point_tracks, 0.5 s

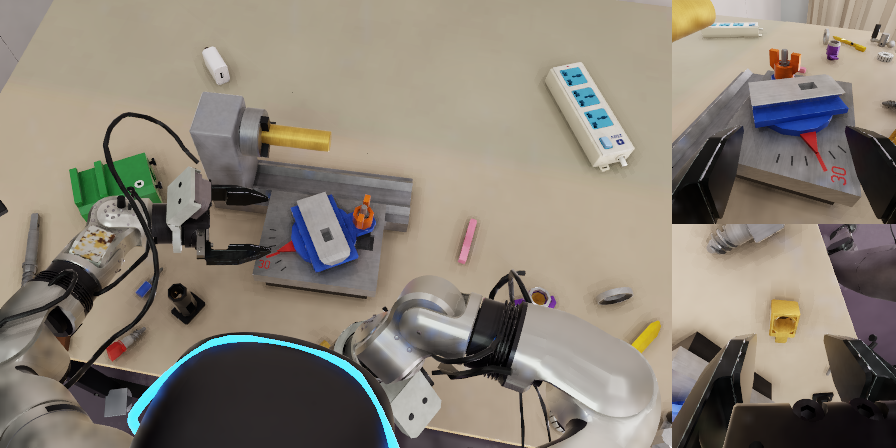R 13 159 643, -20 30 93, -68 65 -35, 46. L -94 0 691, 97 0 24, 12 87 -48, 70. Camera 710, 0 -46 -89
0: (374.3, 352.7, 0.531)
1: (365.7, 340.5, 0.655)
2: (327.4, 382.4, 0.632)
10: (159.6, 223.8, 0.662)
11: (262.4, 256.5, 0.669)
12: (258.7, 193.3, 0.712)

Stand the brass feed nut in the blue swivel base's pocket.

0: (358.5, 349.7, 0.562)
1: (359.4, 340.2, 0.685)
2: (318.5, 376.7, 0.664)
10: (159.6, 223.7, 0.662)
11: (262.4, 256.6, 0.669)
12: (258.7, 193.2, 0.712)
